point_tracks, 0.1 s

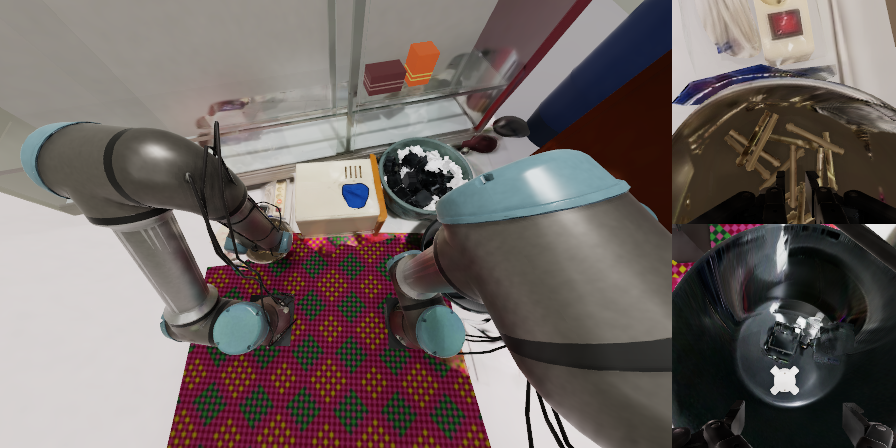R 587 105 658, 1 38 92, 10 -92 38, 87. L -326 59 944, 0 39 92, 99 13 -6, 22. Camera 747, -1 -38 -93
0: (536.9, 244.3, 0.547)
1: (507.2, 269.5, 0.638)
2: (499.9, 239.4, 0.679)
10: (262.4, 226.6, 0.834)
11: (275.1, 236.2, 0.943)
12: (267.0, 235.1, 0.946)

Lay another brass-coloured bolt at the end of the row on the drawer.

0: (537.0, 244.2, 0.547)
1: (507.3, 269.5, 0.638)
2: (500.0, 239.4, 0.679)
10: (262.9, 227.3, 0.840)
11: (275.1, 236.6, 0.950)
12: (267.9, 235.6, 0.952)
